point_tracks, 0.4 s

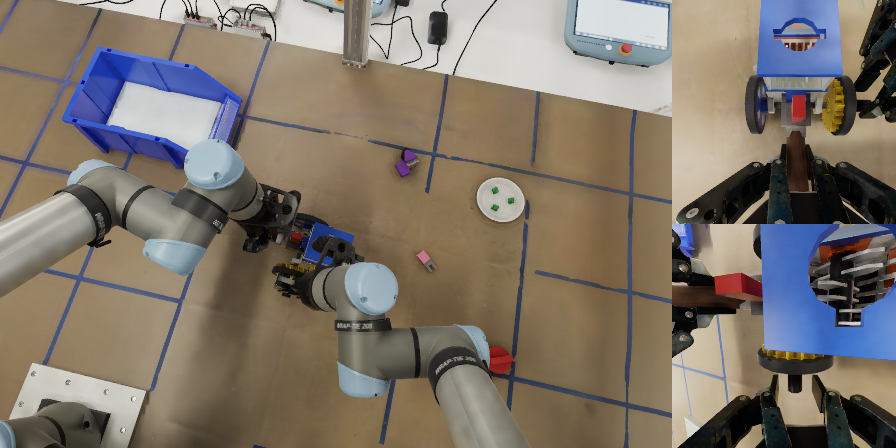R -92 137 904, -49 14 86, 83 38 40, 42. L -132 18 905, 15 34 93, -26 92 -30, 23. Camera 972, 0 -31 -95
0: (317.4, 289.6, 0.801)
1: (278.1, 285.1, 0.892)
2: (304.4, 294.9, 0.917)
10: (253.7, 211.5, 0.793)
11: (269.2, 242.5, 0.898)
12: (275.5, 223.4, 0.911)

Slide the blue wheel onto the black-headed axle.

0: (315.6, 289.2, 0.807)
1: (276.7, 284.6, 0.898)
2: (303.1, 294.4, 0.923)
10: (253.6, 211.6, 0.793)
11: (270.8, 237.5, 0.902)
12: (273.8, 228.4, 0.908)
